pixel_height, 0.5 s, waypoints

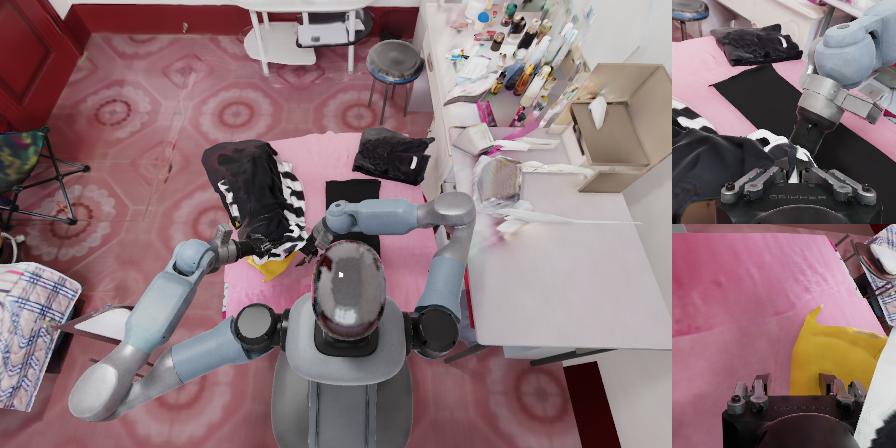R -173 1236 478, -62 76 -21, -76 -52 39, 52. L -183 1060 477, 66 61 43, 66 -22 -72, 10. Camera 1259, -1 89 45, 100 1 0

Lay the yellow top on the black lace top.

R291262018500500500448 L282242200500500500490
